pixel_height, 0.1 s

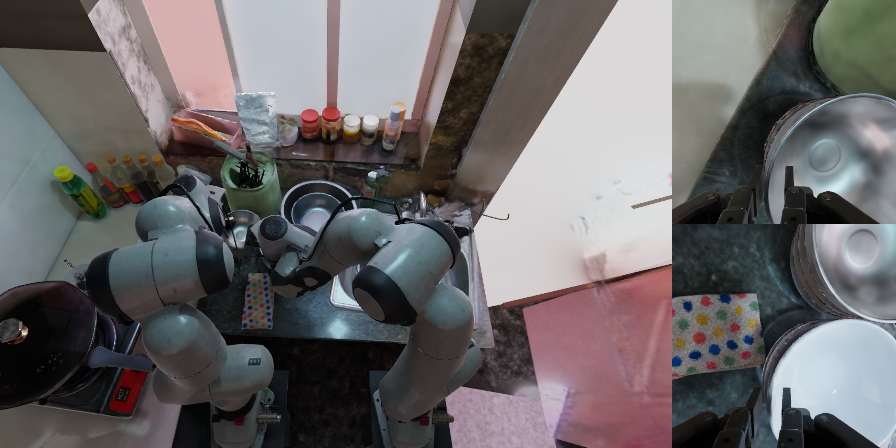R -172 1116 569, -11 96 24, 10 -23 97, 20. L -362 1098 659, 4 98 17, 89 -12 45, 21. Camera 1225, 2 84 54, 100 -3 0

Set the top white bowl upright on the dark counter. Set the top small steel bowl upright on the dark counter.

R277261112500500500480 L222235130500500500479
